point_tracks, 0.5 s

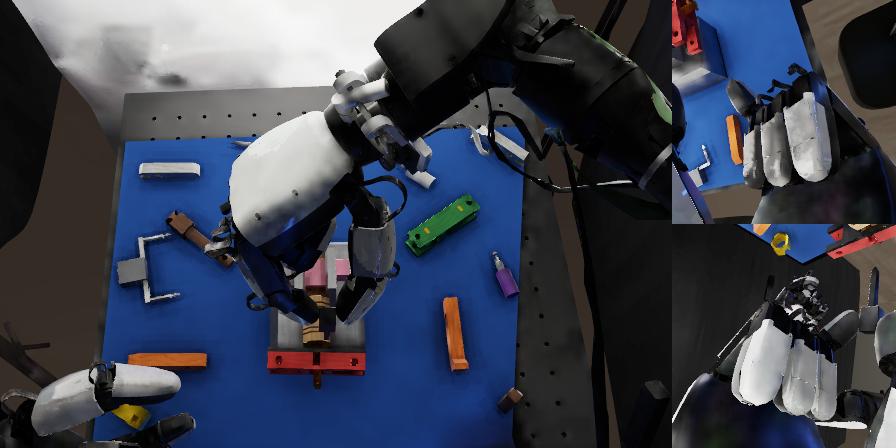R -7 67 527, 7 100 -2, 98 -7 -16, 12, tips 47 92 64, 49 54 69, 27 75 4, 40 74 -11, 54 71 -26. L -129 149 552, 61 -55 57, 8 76 64, 37, tips 29 -107 73, 29 -46 75, 13 -73 13, 26 -76 -3, 41 -77 -15. Camera 684, 0 -46 -89
0: (316.4, 155.4, 0.529)
1: (307.0, 313.5, 0.529)
2: (348.0, 311.3, 0.524)
3: (0.047, 0.092, 0.064)
4: (0.049, 0.054, 0.069)
5: (0.027, 0.075, 0.004)
6: (0.040, 0.074, -0.011)
7: (0.054, 0.071, -0.026)
10: (45.9, 530.5, 0.484)
11: (182.2, 430.7, 0.571)
12: (165.6, 388.5, 0.534)
13: (0.029, -0.107, 0.073)
14: (0.029, -0.046, 0.075)
15: (0.013, -0.073, 0.013)
16: (0.026, -0.076, -0.003)
17: (0.041, -0.077, -0.015)

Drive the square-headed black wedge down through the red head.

0: (304.4, 176.4, 0.549)
1: (302.4, 329.0, 0.545)
2: (327.4, 327.6, 0.542)
3: (0.047, 0.093, 0.064)
10: (46.0, 530.1, 0.484)
11: (183.0, 432.3, 0.572)
12: (164.8, 386.1, 0.533)
13: (0.029, -0.106, 0.073)
14: (0.029, -0.047, 0.075)
